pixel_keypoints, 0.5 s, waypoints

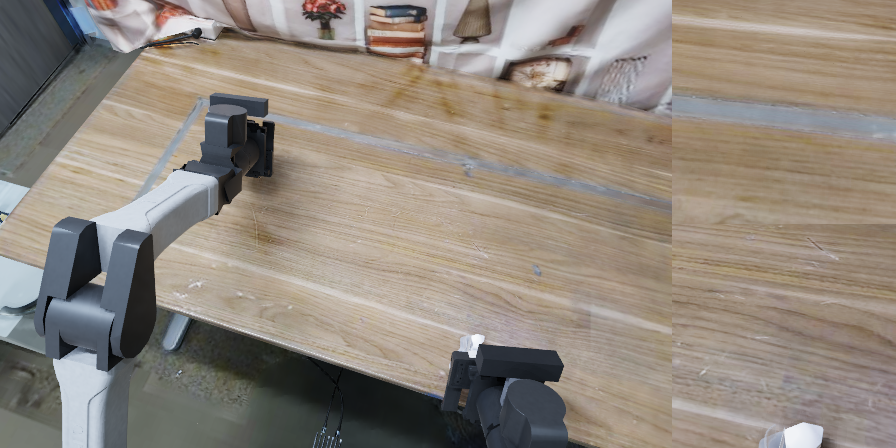R 216 232 667, 8 -43 90, 100 7 -5, 74. L -154 -132 870, 14 -46 88, 99 14 -8, 42. Camera 733, 0 -49 -87

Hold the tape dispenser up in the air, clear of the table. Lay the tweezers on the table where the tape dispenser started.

R661819507613706501675719499 L403433499437406501411400501
